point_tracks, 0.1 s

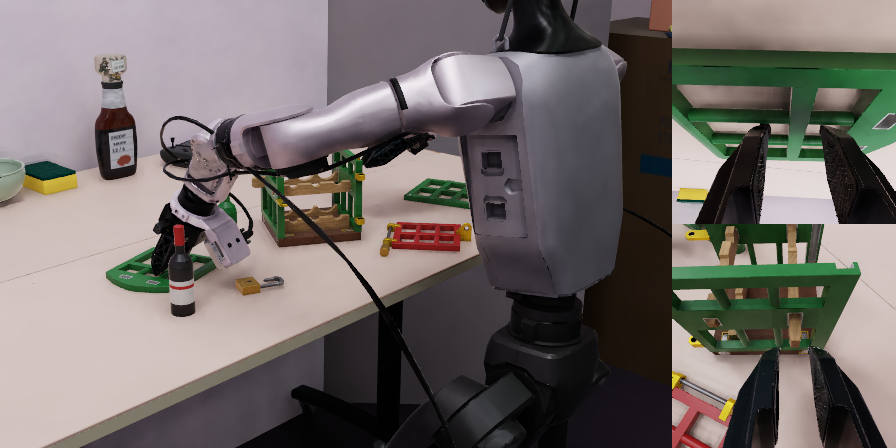R 52 -99 1429, -81 58 -5, -27 -31 91, 18. L -230 55 1229, -45 75 49, -43 30 -85, 30. Camera 466, 0 -95 -32
0: (430.9, 117.0, 1.434)
1: (373.0, 163.9, 1.411)
2: (365.6, 158.0, 1.446)
10: (198.8, 197.2, 1.170)
11: (154.8, 271.4, 1.207)
12: (176.4, 258.8, 1.250)

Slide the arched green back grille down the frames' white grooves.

0: (431.1, 117.2, 1.434)
1: (373.1, 163.9, 1.412)
2: (366.0, 158.2, 1.446)
10: (197.1, 196.7, 1.171)
11: (159.7, 267.5, 1.220)
12: (168.3, 262.6, 1.237)
